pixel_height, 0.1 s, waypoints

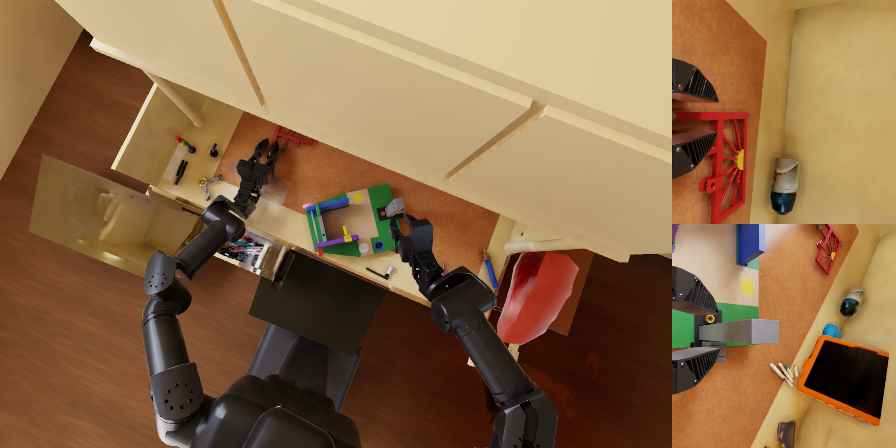R 192 956 121, -16 71 69, 97 1 22, 31. L -218 1101 404, 29 27 92, 96 -3 -29, 27. Camera 1126, 0 99 12, 100 0 0

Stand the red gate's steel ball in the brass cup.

R401221170499500500501 L272144024499500500499
